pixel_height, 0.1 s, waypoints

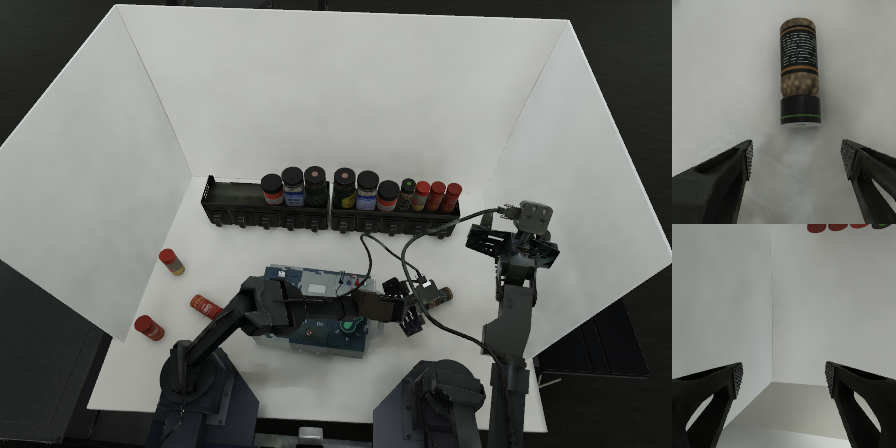R 345 634 416, 29 31 90, -95 0 31, 66. L 214 1019 383, 49 79 35, 38 17 -91, 66. Camera 1096, 0 84 54, 100 0 0

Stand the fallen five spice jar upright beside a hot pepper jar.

R509219462500500500501 L415307066496498496501
